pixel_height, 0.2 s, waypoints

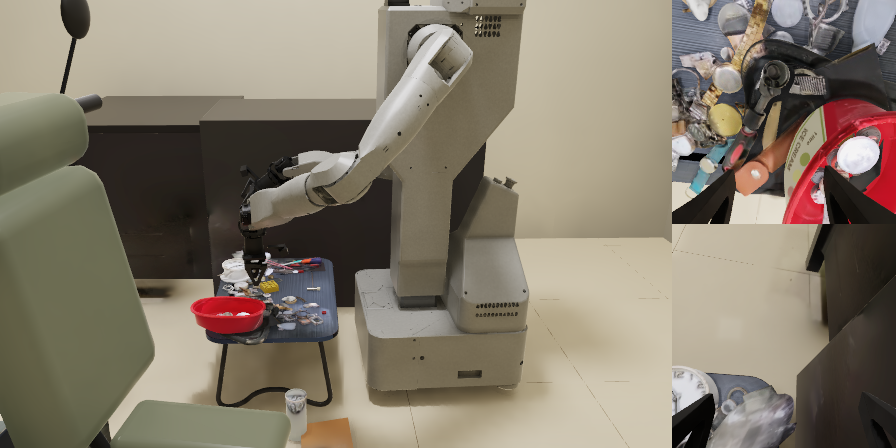R -338 700 2155, -78 63 6, -7 -18 98, 89. L -250 815 1739, 0 100 0, 19 0 -98, 55. Base. Head 0 75. Camera 943, 0 34 94, 100 0 0

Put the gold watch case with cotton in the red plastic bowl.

R244202243500500500499 L268275126500499500501 B500500500
